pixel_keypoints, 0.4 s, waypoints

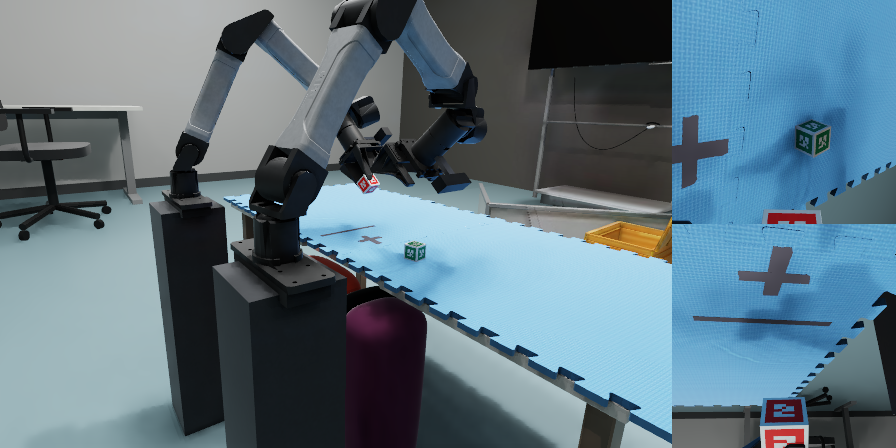R 110 -127 924, -51 55 66, -73 14 -67, 74. L 63 -101 968, 46 83 -30, 51 -53 -68, 29. Camera 312, 1 -96 -27

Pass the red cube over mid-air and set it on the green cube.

R565388542548436541519442540 L503376500530432511524440490
